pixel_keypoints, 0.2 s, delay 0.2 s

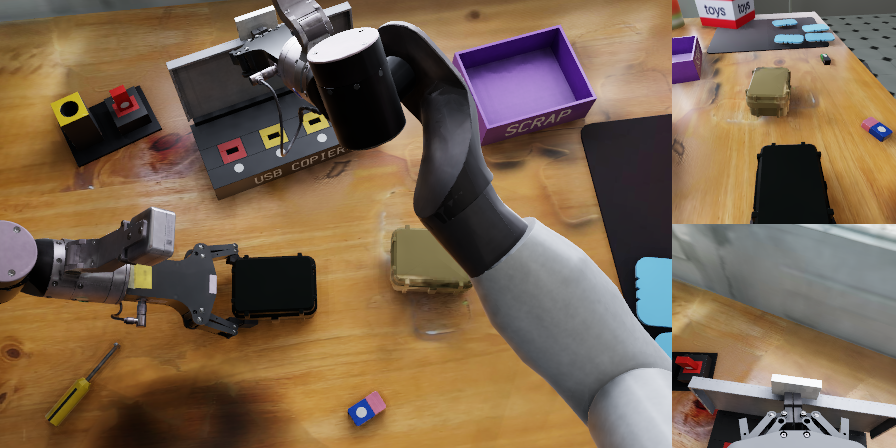R -80 -201 794, -39 -38 84, 86 -47 18, 0. L -104 75 822, 84 16 52, 5 93 -36, 62. Camera 812, 0 -36 -93

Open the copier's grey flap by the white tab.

R458239508413214507429203507 L303582500408644503407558497
